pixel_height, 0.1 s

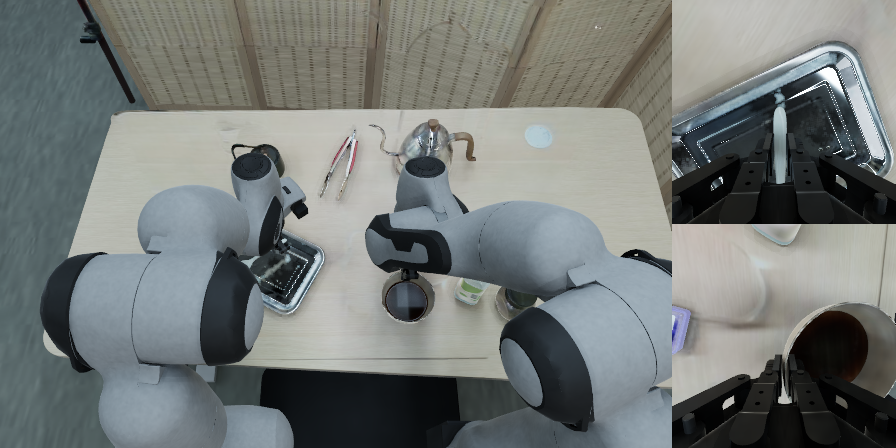R 154 1045 400, 1 97 -22, -1 -22 -97, 5. L -150 1063 479, 0 100 -1, 60 -1 -80, 11. Camera 1140, 0 89 45, 100 0 0

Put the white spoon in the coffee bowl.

R406272095500500500495 L273244082501500500489
